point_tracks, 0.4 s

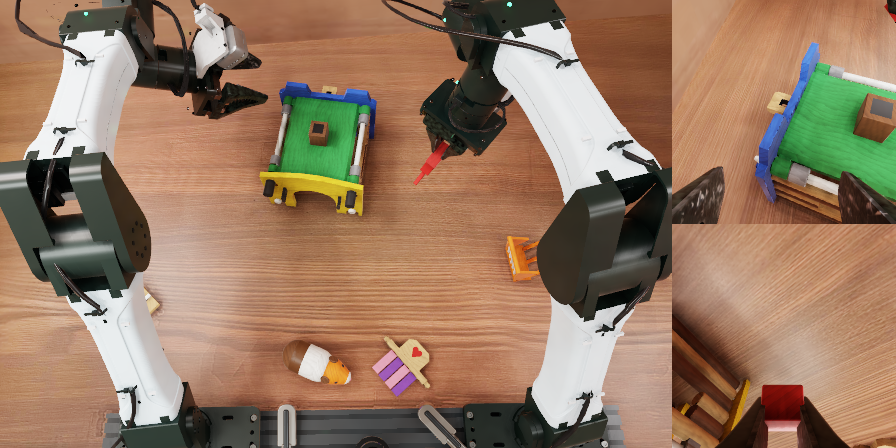R 158 -111 728, -15 40 90, 76 63 -16, 16. L -118 -211 721, 85 -3 53, 20 94 -27, 60. Camera 786, -4 -33 -94
0: (474.9, 98.0, 0.619)
1: (432.7, 141.8, 0.731)
2: (452.0, 156.6, 0.725)
10: (172.1, 69.3, 0.658)
11: (259.9, 104.5, 0.711)
12: (251.6, 57.6, 0.732)

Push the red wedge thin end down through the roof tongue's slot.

0: (409.5, 68.0, 0.545)
1: (397.7, 91.6, 0.665)
2: (411.6, 96.7, 0.663)
10: (175.7, 73.4, 0.670)
11: (262.9, 106.9, 0.718)
12: (254.4, 62.5, 0.744)
